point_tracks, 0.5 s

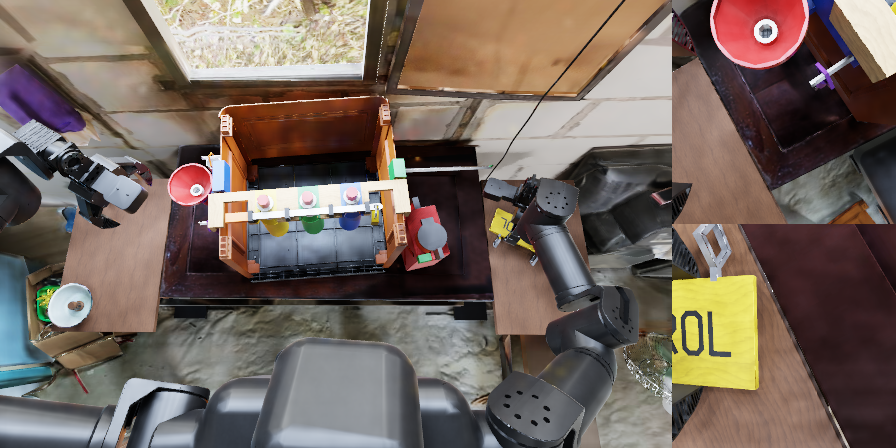R 511 15 1073, 9 41 91, 45 -83 33, 80. L -428 -41 788, 3 31 95, -50 83 -26, 94. Camera 1049, -1 -28 -96
0: (527.7, 211.1, 0.964)
1: (507.0, 243.9, 1.057)
2: (517.1, 215.1, 1.090)
10: (99.5, 180.9, 0.674)
11: (117.6, 226.9, 0.773)
12: (152.1, 183.3, 0.803)

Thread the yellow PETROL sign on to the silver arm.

0: (534.7, 207.3, 0.931)
1: (514.7, 235.4, 1.030)
2: (520.8, 217.8, 1.050)
